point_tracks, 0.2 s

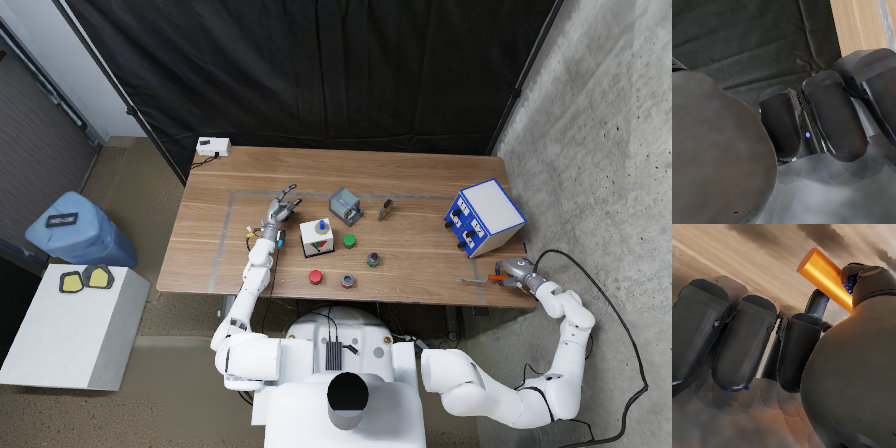R 615 204 1325, -1 47 88, -13 87 -47, 16, tips -53 -152 225, -52 -177 225, -27 -140 130, -8 -146 122, 9 -152 116. L -143 -104 1360, 92 -39 0, -22 -54 81, 96, tips -74 119 217, -79 234 214, -28 152 127, -8 157 118, 9 162 111. Camera 1314, 1 -47 -88
0: (512.9, 266.1, 1.219)
1: (498.1, 273.3, 1.333)
2: (498.9, 282.2, 1.316)
3: (-0.053, -0.152, 0.225)
4: (-0.052, -0.177, 0.225)
5: (-0.027, -0.140, 0.130)
6: (-0.008, -0.146, 0.122)
7: (0.009, -0.152, 0.116)
10: (270.9, 209.2, 1.360)
11: (297.3, 190.3, 1.407)
12: (301.4, 204.6, 1.313)
13: (-0.074, 0.119, 0.217)
14: (-0.079, 0.234, 0.214)
15: (-0.028, 0.152, 0.127)
16: (-0.008, 0.157, 0.118)
17: (0.009, 0.162, 0.111)

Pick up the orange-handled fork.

0: (512.5, 266.0, 1.218)
1: (497.8, 275.0, 1.328)
2: (498.3, 280.0, 1.319)
10: (270.9, 209.2, 1.360)
11: (297.3, 190.5, 1.406)
12: (301.4, 204.4, 1.314)
